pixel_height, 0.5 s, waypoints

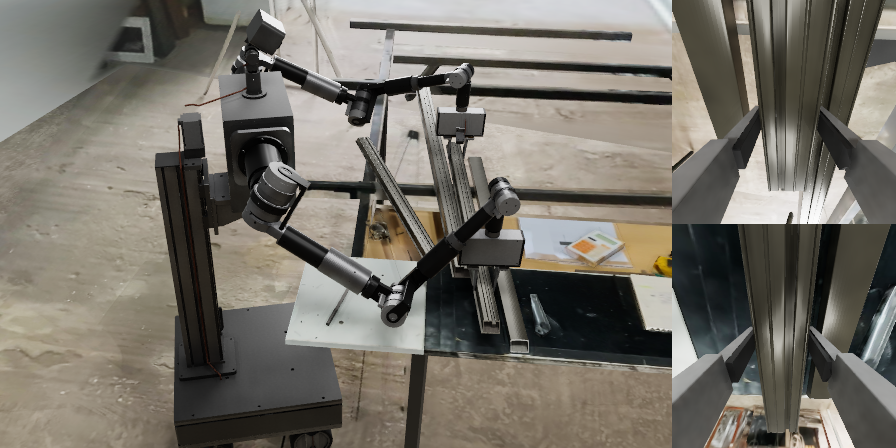R 376 1171 1432, -1 100 0, 100 1 -4, 40. L 401 1174 2123, -1 100 0, -100 -1 3, 40. Base. Camera 1241, 0 56 83, 100 0 0

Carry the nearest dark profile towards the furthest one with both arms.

R484286070500500500460 L456155067500500500460 B518503502
